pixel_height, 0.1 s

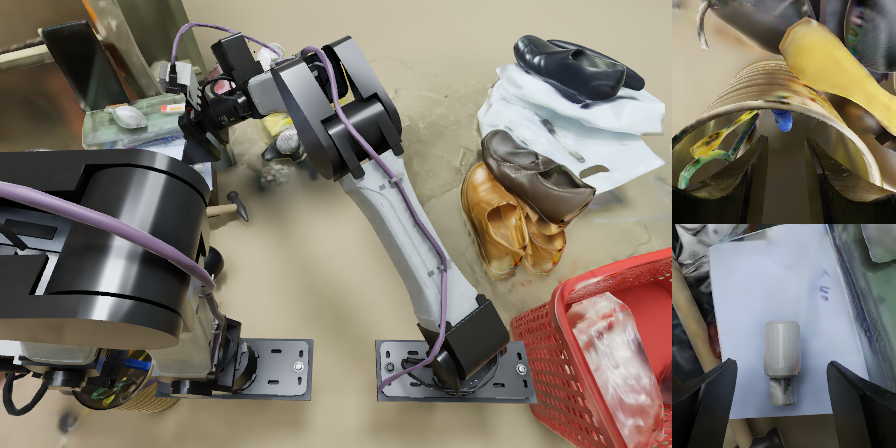R -295 556 490, -92 34 -18, -16 7 98, 62. L -353 611 110, -49 86 16, 22 -6 97, 25. Camera 743, -1 87 49, 100 1 0

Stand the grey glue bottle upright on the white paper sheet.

R183152175500499499501 L108355158500500498501
